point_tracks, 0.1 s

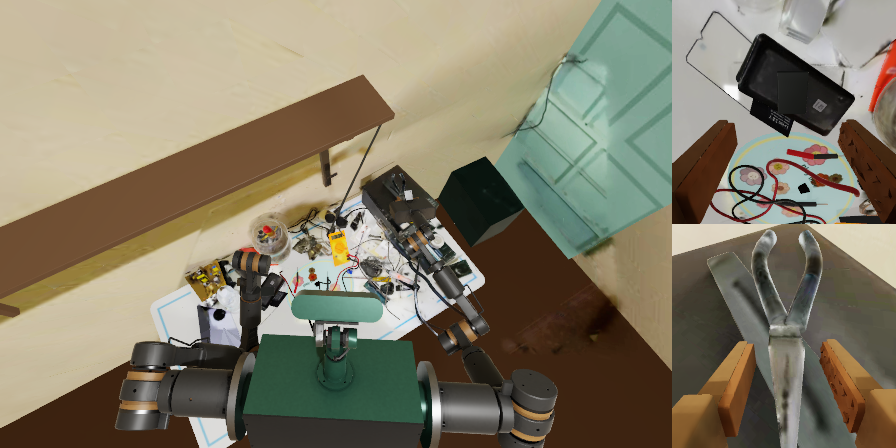R 257 -97 1393, -12 -46 88, 99 -14 7, 31. L -268 214 1257, 0 41 91, -4 -91 41, 47. Camera 1367, -1 -42 -91
0: (413.1, 212.1, 1.287)
1: (396.9, 199.5, 1.391)
2: (409.9, 197.8, 1.395)
10: (250.6, 276.1, 1.147)
11: (258.6, 276.6, 1.270)
12: (257.7, 295.6, 1.243)

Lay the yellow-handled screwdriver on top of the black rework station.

0: (414.6, 212.0, 1.267)
1: (398.2, 199.2, 1.371)
2: (411.1, 197.5, 1.375)
10: (250.6, 276.1, 1.147)
11: (258.6, 276.5, 1.271)
12: (257.7, 295.7, 1.243)
